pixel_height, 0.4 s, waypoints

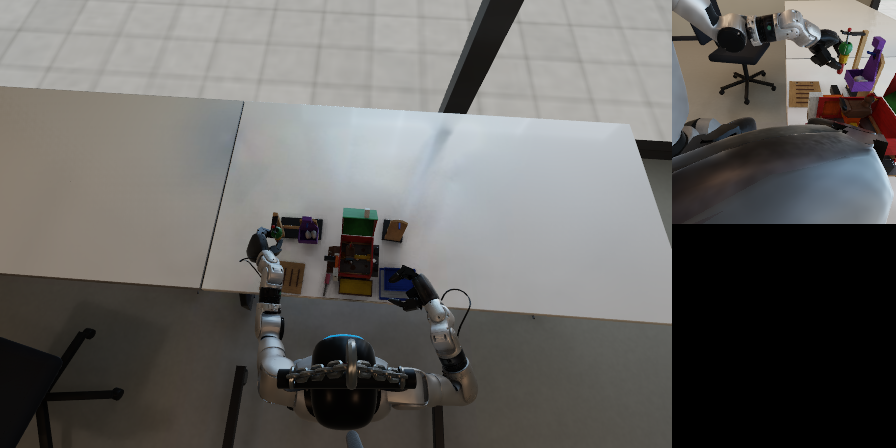R 157 929 207, -94 33 6, 7 2 100, 44, tips -30 53 136, -31 102 127, -56 38 53. L -189 1050 401, 59 58 57, -68 -2 73, 16, tips 28 71 127, 28 93 123, 58 42 50. Camera 1137, 0 92 40, 100 0 0

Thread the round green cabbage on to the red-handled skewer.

R392290208500500500506t500501500i500499500m500500500 L277239084500500500484t500500500i500500500
